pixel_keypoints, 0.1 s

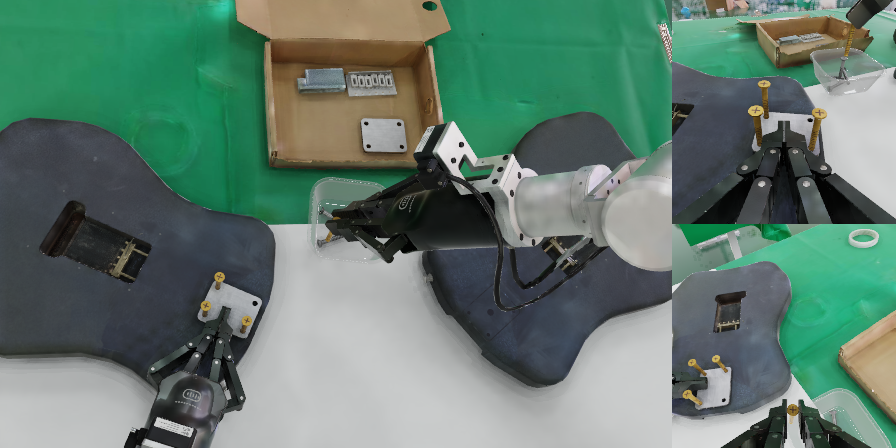R 7 -1 825, -71 6 70, 43 -75 50, 11. L -134 114 827, 20 -70 68, 94 32 6, 0. Camera 885, 18 -36 -92

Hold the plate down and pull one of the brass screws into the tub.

R607469555526489556533473548
